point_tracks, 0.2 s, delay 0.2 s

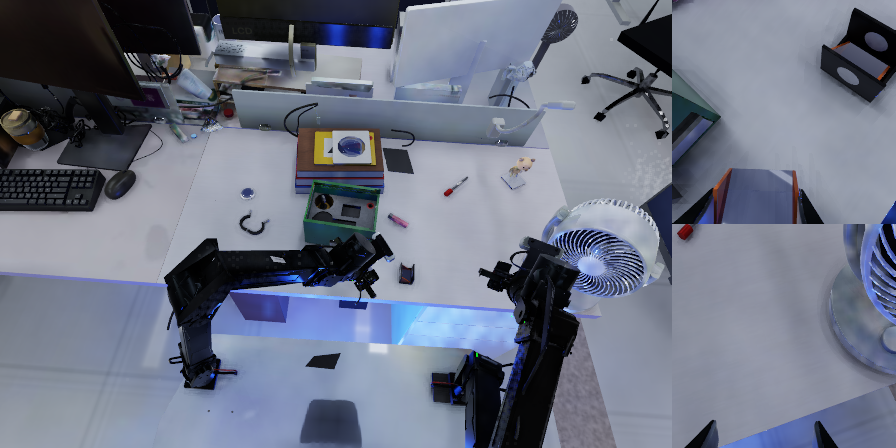R 385 111 792, 27 -18 95, 91 36 -19, 44. L 77 108 952, 43 6 90, 52 80 -30, 38. Camera 932, 2 -52 -85
0: (527.9, 296.2, 0.678)
1: (500.4, 270.1, 0.798)
2: (530.6, 281.7, 0.786)
10: (346.9, 268.3, 0.844)
11: (371.8, 275.5, 0.943)
12: (359.7, 256.8, 0.960)

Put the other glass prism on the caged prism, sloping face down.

0: (527.9, 296.1, 0.678)
1: (500.5, 270.1, 0.798)
2: (530.4, 281.5, 0.786)
10: (369.1, 255.5, 0.839)
11: (388.0, 272.9, 0.934)
12: (382.5, 255.9, 0.952)
